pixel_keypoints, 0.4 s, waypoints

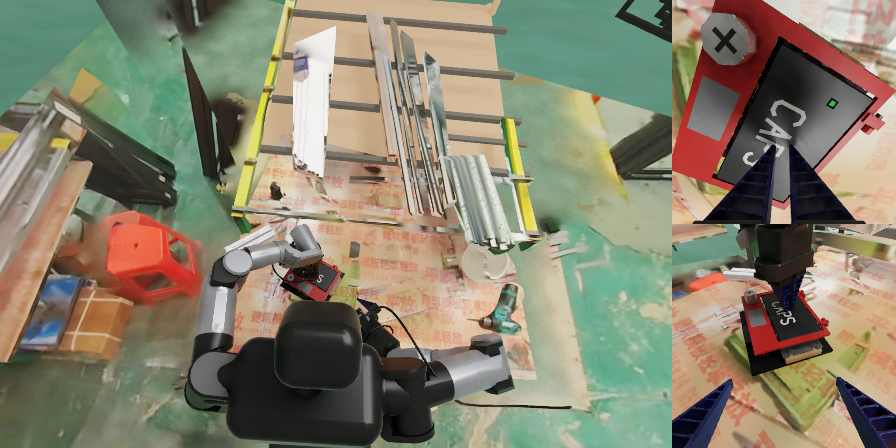R 42 309 1232, -59 -44 67, 76 -60 27, 102. L -84 187 1352, -1 42 91, 1 -91 42, 15. Camera 1379, 1 -42 -91

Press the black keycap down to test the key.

R533659500498645499525609501 L478556502479567500479574504
